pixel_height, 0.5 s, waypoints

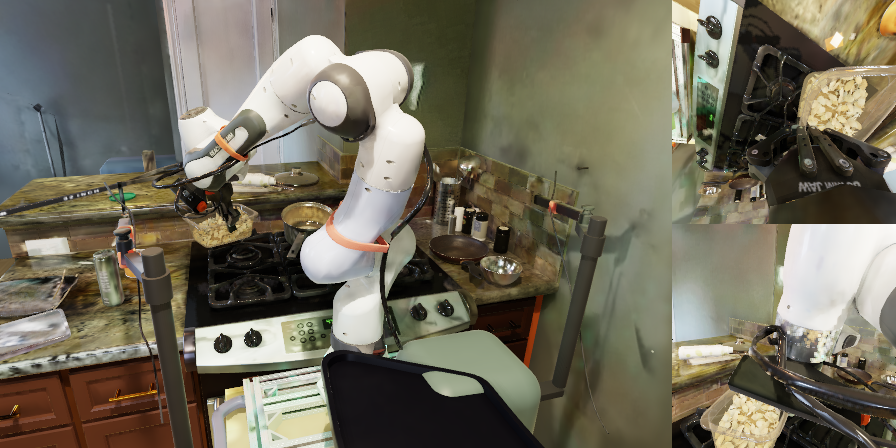R -286 449 1113, 11 94 32, -65 -18 74, 3. Camera 653, 0 37 93, 100 0 0

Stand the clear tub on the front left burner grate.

R242255138502510499497
